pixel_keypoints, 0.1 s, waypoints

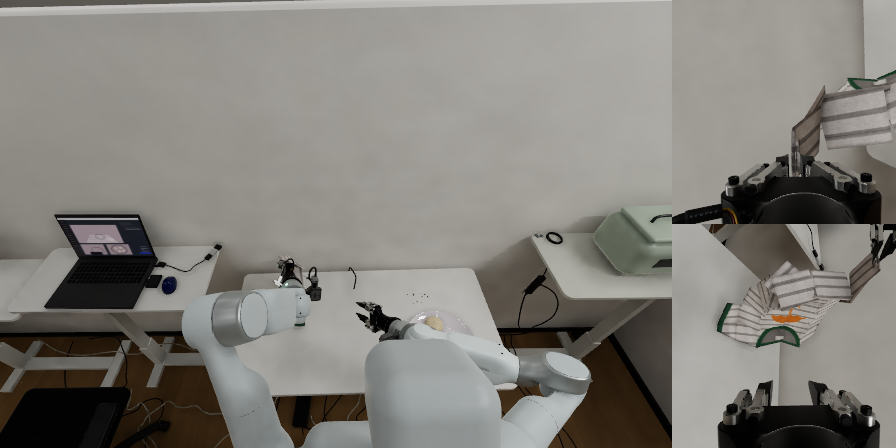R 80 306 1159, -56 -12 82, -4 -98 -17, 41. L -185 144 1165, -25 -29 92, -9 96 27, 12. Camera 1356, -2 -70 -72

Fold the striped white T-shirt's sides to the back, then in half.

R544646494521640494522612492 L452567487446552486447544490
